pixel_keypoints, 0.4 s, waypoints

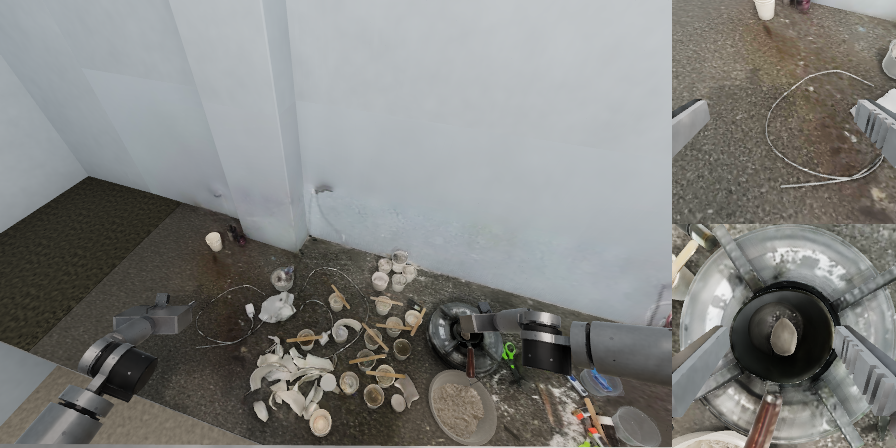R 406 294 855, -2 35 94, 100 -4 4, 56. L -445 227 821, -3 -5 100, 100 0 3, 77. Base. Camera 956, 0 -71 -71

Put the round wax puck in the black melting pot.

R663641478628646482651644481 L319644500361619500326620500 B500500500
